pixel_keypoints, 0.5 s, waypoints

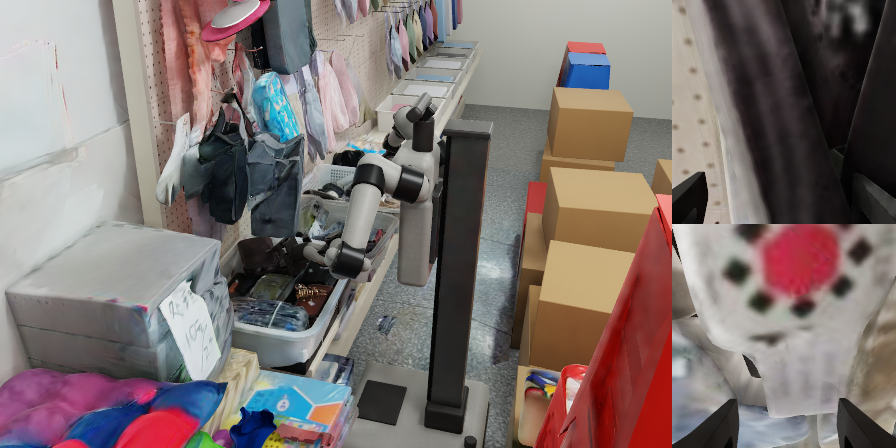R 185 -162 2699, -6 64 77, -97 -22 11, 41. L -198 114 2018, -84 24 48, 39 88 26, 61. Camera 1750, 0 -90 -43

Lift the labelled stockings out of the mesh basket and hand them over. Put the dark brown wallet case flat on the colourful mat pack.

R546417502550449502536443502 L469542500444572501431535499
